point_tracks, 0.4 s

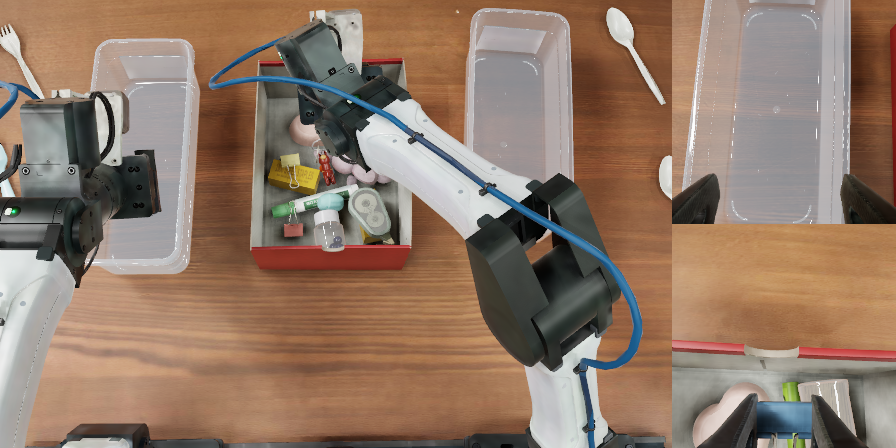R 6 -186 897, 0 -40 92, 100 -6 -3, 24. L -244 -59 787, -3 -27 96, 100 -5 2, 60. Camera 906, 0 -31 -95
0: (341.0, 103.5, 0.787)
1: (324.0, 82.8, 0.897)
2: (357.8, 80.4, 0.896)
10: (90.6, 197.7, 0.671)
11: (158.1, 171.2, 0.788)
12: (88.4, 174.9, 0.786)

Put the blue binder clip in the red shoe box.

0: (335.6, 102.1, 0.769)
1: (324.5, 74.4, 0.876)
2: (340.1, 73.5, 0.876)
10: (80.4, 202.2, 0.668)
11: (150.1, 171.7, 0.783)
12: (79.3, 174.8, 0.781)
